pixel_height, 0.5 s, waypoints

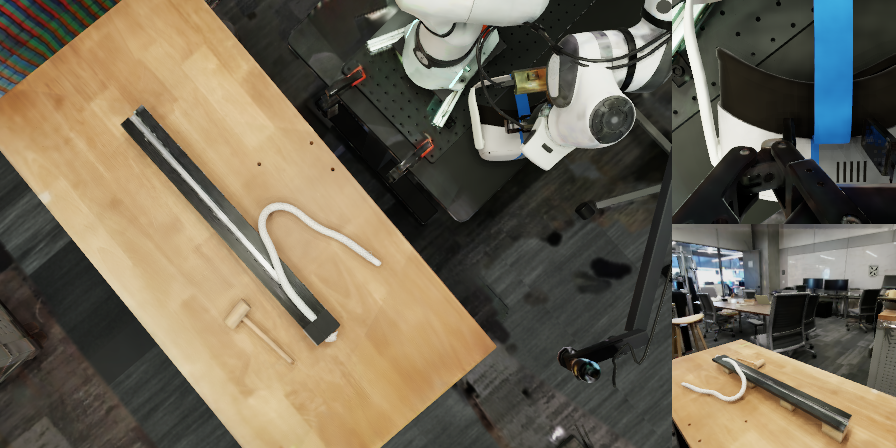R 399 1125 280, -3 97 23, 99 0 14, 47. Camera 1240, 0 100 6, 100 0 0

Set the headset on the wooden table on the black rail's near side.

R527123115501500499497
